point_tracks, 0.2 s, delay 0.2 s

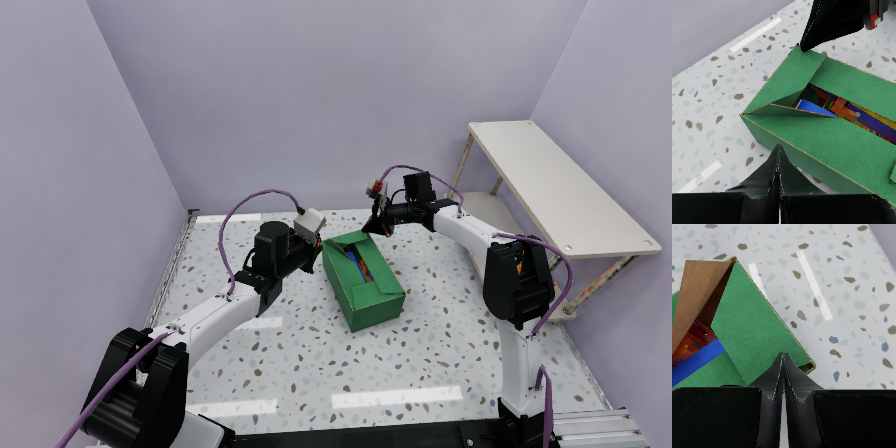R 85 12 892, -87 11 48, 28 -69 67, 0. L -40 63 783, 56 -35 75, 80 46 -39, 0. Camera 812, 0 -69 -73
0: (405.3, 223.3, 0.834)
1: (364.3, 230.5, 0.885)
2: (365.8, 225.7, 0.899)
10: (288.4, 270.1, 0.693)
11: (323.3, 250.3, 0.779)
12: (317.2, 246.5, 0.787)

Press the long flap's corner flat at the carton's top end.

0: (405.6, 231.0, 0.828)
1: (363.8, 237.7, 0.875)
2: (365.2, 232.7, 0.889)
10: (287.7, 266.1, 0.709)
11: (321.0, 252.1, 0.802)
12: (315.1, 248.5, 0.810)
